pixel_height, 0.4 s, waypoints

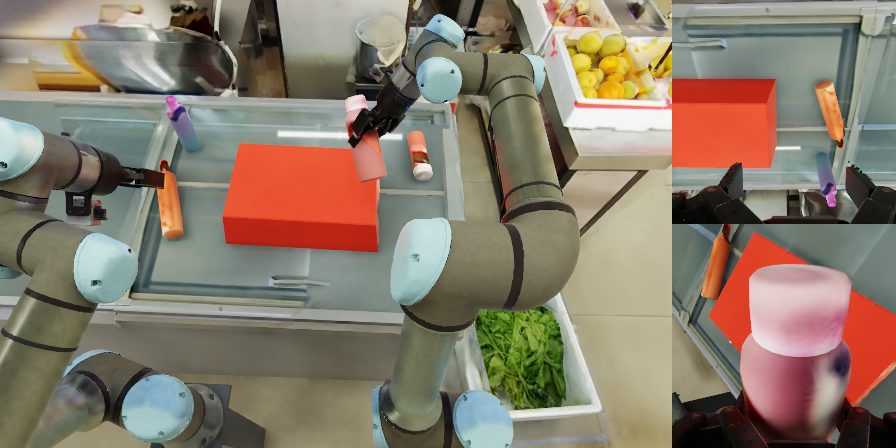R 63 733 693, -49 87 -12, 70 47 53, 69. L -387 617 480, 4 86 51, -100 1 7, 87. Camera 1056, 0 85 53, 100 0 0

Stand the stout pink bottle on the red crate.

R345146284529474525460
